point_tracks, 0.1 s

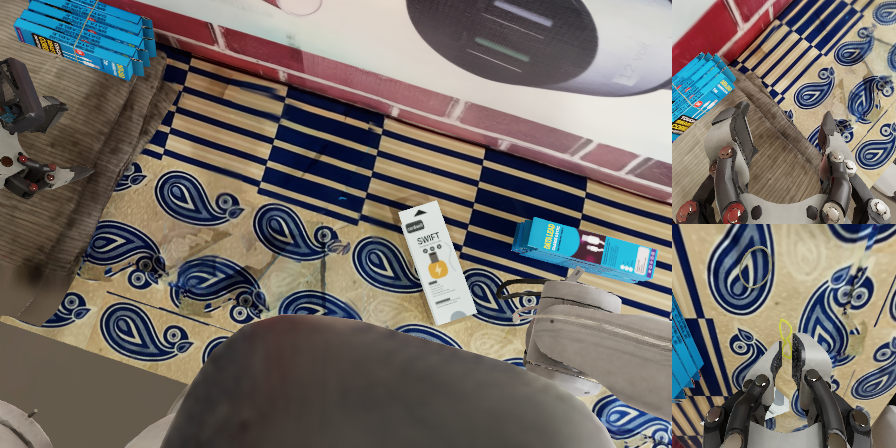R 280 168 951, 20 22 95, -26 95 -17, 9. L -309 -93 847, 67 -21 71, 43 89 -14, 64. Camera 1013, 0 -16 -99
0: (557.7, 346.0, 0.837)
1: (551.3, 340.8, 0.954)
2: (546.7, 362.5, 0.949)
10: (-34.5, 159.1, 0.762)
11: (85.5, 175.9, 0.840)
12: (58.3, 112.8, 0.853)

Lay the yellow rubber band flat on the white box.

0: (534.6, 324.5, 0.829)
1: (530.5, 324.0, 0.945)
2: (527.0, 340.2, 0.942)
10: (-34.4, 159.2, 0.761)
11: (85.8, 176.6, 0.840)
12: (58.2, 112.3, 0.853)
